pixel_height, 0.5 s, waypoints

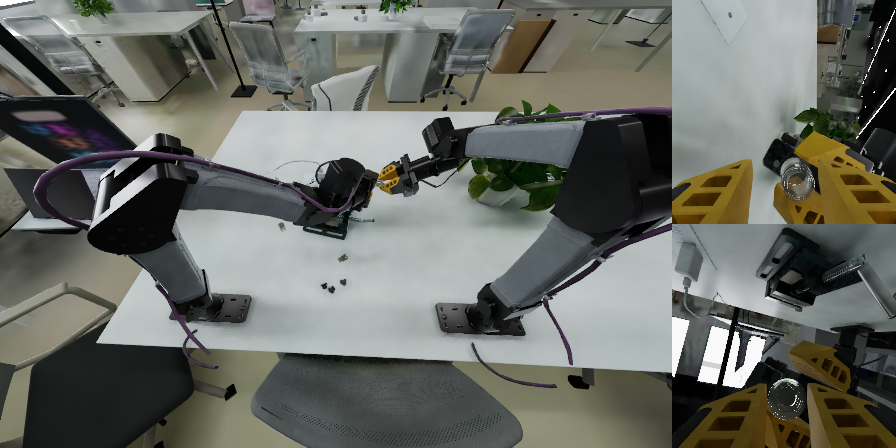R 131 396 405, -89 46 -2, 15 24 -96, 21. L 97 397 400, 61 37 70, 20 -93 31, 37. Camera 554, -1 83 55, 100 2 0

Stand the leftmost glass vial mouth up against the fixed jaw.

R383183158500500500495 L371183165501501497499
